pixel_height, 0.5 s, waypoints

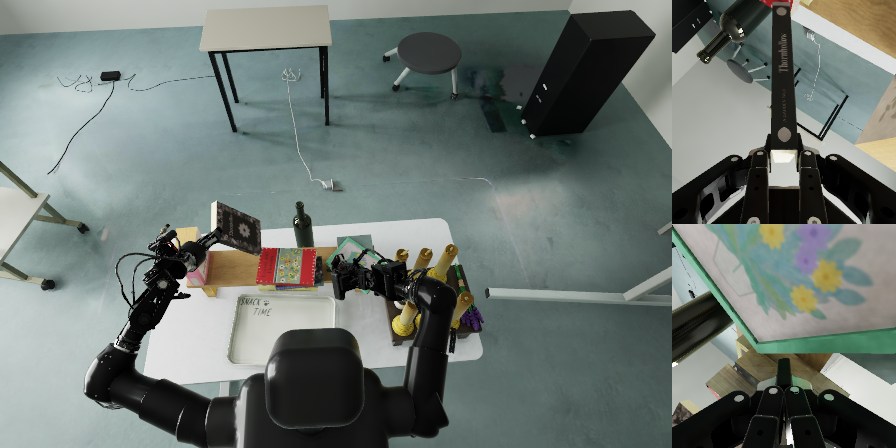R -19 1214 568, -54 71 45, 15 61 -78, 0. L -371 999 592, 24 49 84, -82 56 -9, 25. Camera 1383, 0 85 53, 100 0 0

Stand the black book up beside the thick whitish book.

R330270169500500500500 L206238364492508553475
